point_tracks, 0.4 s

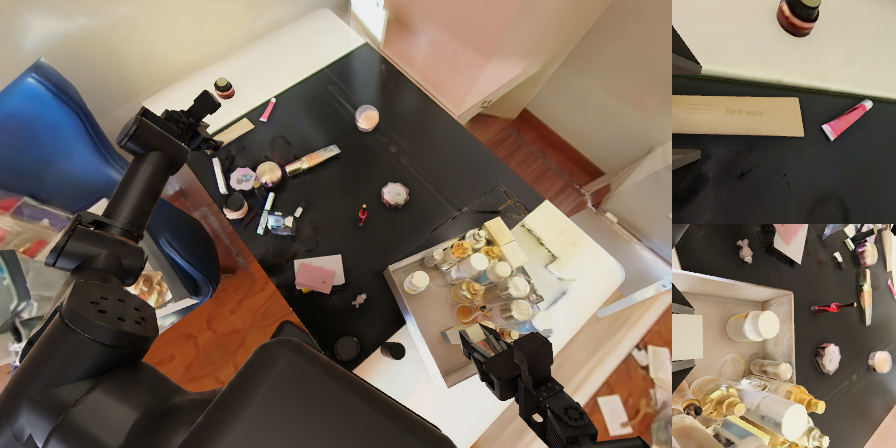R 279 227 639, -28 -36 89, 92 -36 14, 32. L -372 -264 940, 15 -20 97, 64 76 6, 58. Camera 862, 0 -35 -94
0: (519.8, 383.2, 0.532)
1: (461.8, 340.6, 0.636)
2: (483.7, 330.2, 0.643)
10: (187.8, 133.0, 0.824)
11: (220.8, 146.1, 0.943)
12: (203.6, 125.9, 0.938)

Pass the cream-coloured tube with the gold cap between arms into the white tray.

0: (518.5, 381.0, 0.539)
1: (463.5, 339.4, 0.642)
2: (471.1, 334.1, 0.646)
10: (190.3, 134.0, 0.845)
11: (222.6, 146.9, 0.962)
12: (206.7, 128.7, 0.960)
